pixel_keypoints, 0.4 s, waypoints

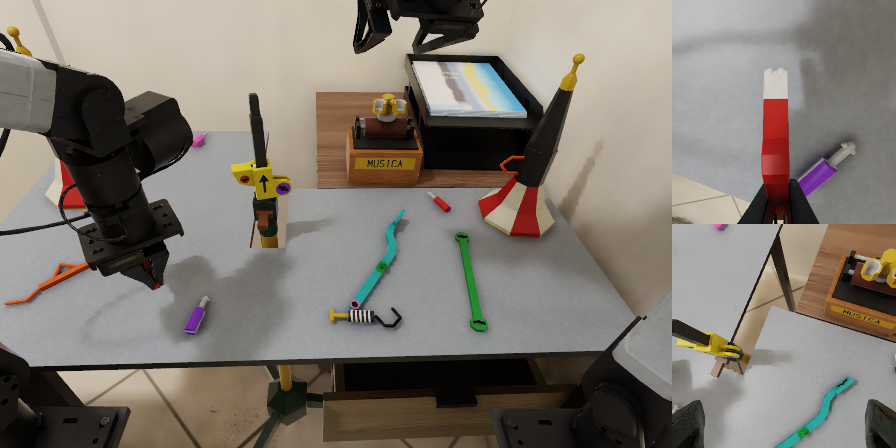R 63 -210 465, -37 21 90, 90 -15 40, 79. L -237 69 521, -1 74 68, 83 -38 42, 7. Camera 465, 3 -75 -66

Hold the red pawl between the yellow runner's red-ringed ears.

R621121500515226498591231502 L319450523353557510338558531
